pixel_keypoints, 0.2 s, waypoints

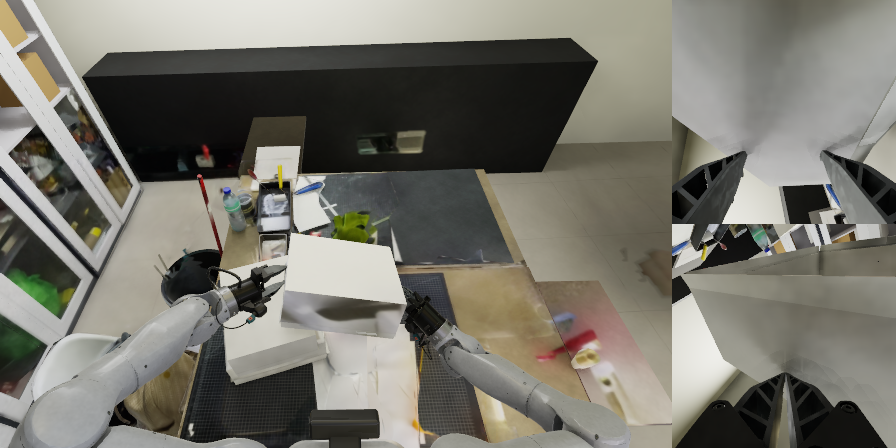R 173 176 997, -67 -70 24, -52 22 -82, 0. L -145 135 952, 74 -33 59, -18 74 65, 60. Camera 1174, -3 -68 -74

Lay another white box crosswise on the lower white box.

R576634505546586495543591495 L397612500436590495436567497
